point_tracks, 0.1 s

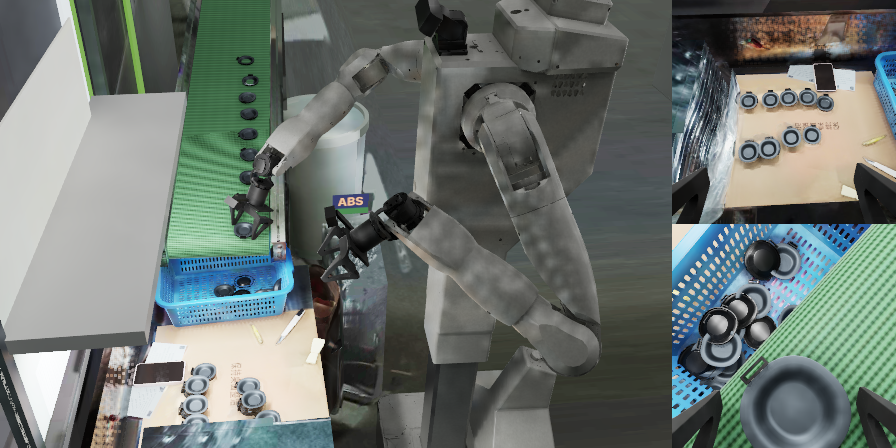R -270 14 2081, -37 88 31, -72 -48 50, 84. L -24 88 1543, -79 54 29, -7 -56 83, 89. Base. Head -6 61. Camera 1418, 0 -83 -56
0: (258.2, 192.7, 2.044)
1: (256.3, 237.5, 2.055)
2: (233.1, 220.5, 2.107)
10: (369.0, 234.8, 1.508)
11: (323.5, 249.5, 1.589)
12: (326.6, 279.7, 1.498)
base: (0.000, 0.000, 0.000)
head: (-0.100, 1.058)

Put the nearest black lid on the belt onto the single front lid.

0: (257.6, 192.1, 2.044)
1: (255.6, 236.9, 2.054)
2: (232.5, 219.9, 2.106)
10: (369.0, 234.7, 1.508)
11: (323.5, 249.4, 1.588)
12: (326.5, 279.6, 1.498)
